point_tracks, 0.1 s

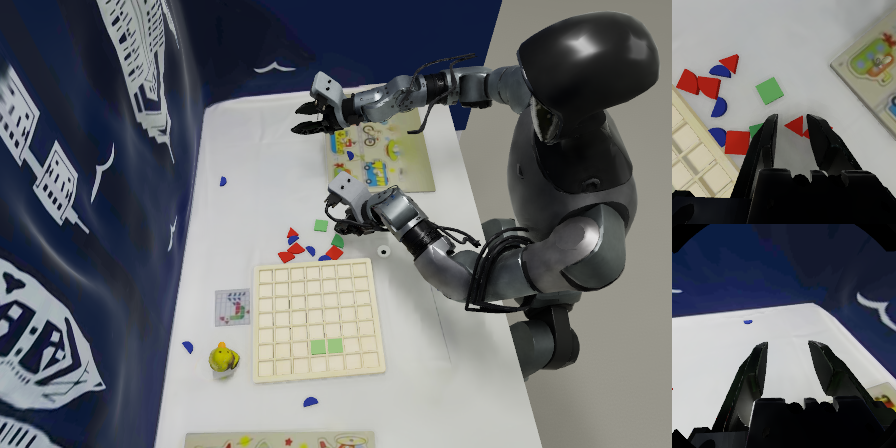R -76 -211 1055, -92 9 39, 16 -82 55, 45. L 16 -3 1021, -47 15 87, 62 -65 44, 32. Camera 854, 0 -56 -83
0: (353.2, 110.1, 1.008)
1: (295.5, 132.0, 1.037)
2: (301.8, 109.5, 1.073)
10: (376.6, 212.2, 0.916)
11: (351.9, 214.1, 1.032)
12: (336.1, 231.1, 1.009)

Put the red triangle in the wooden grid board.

0: (353.2, 110.1, 1.008)
1: (295.4, 132.2, 1.036)
2: (301.8, 109.4, 1.073)
10: (377.0, 212.6, 0.919)
11: (352.4, 214.1, 1.035)
12: (336.3, 231.1, 1.012)
